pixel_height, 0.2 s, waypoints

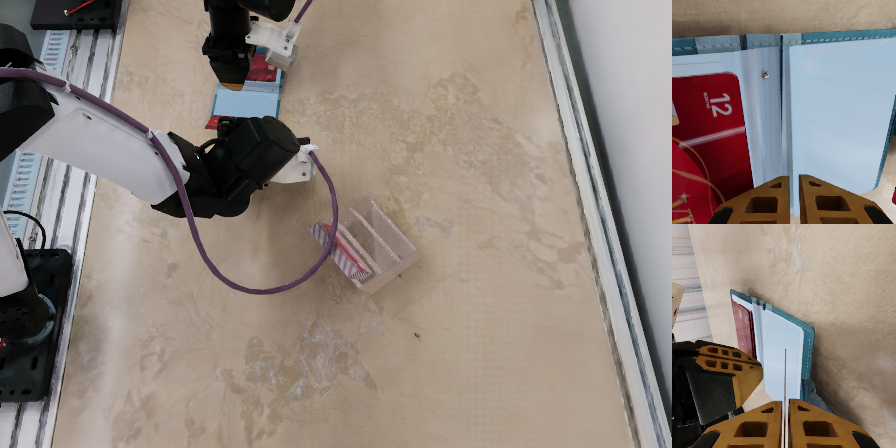R -115 708 500, 6 52 85, -6 85 -52, 0. L -152 729 607, -4 96 -26, -8 -26 -96, 0. Camera 753, 1 90 44, 100 -1 0

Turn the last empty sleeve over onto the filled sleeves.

R249138049502499497499 L234077034501499498500
